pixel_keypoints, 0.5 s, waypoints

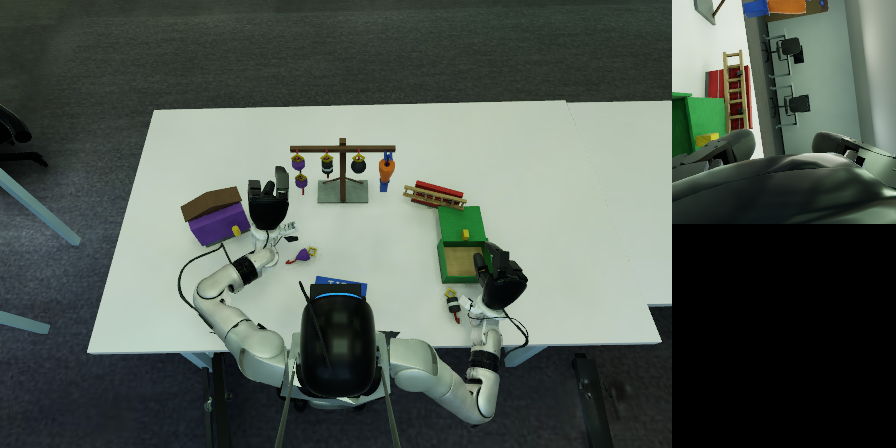R 336 61 895, -32 -81 50, 12 -56 -82, 42, tips -30 62 129, -31 112 124, -56 44 53. L -140 -110 925, 9 -80 60, 47 -50 -73, 47, tips 27 55 123, 31 114 125, 53 41 49. Camera 995, -2 -48 -88

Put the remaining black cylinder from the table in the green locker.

R674628450650576484643552492t500500500i500500500 L431490500445418503436441497t500500500i500500500
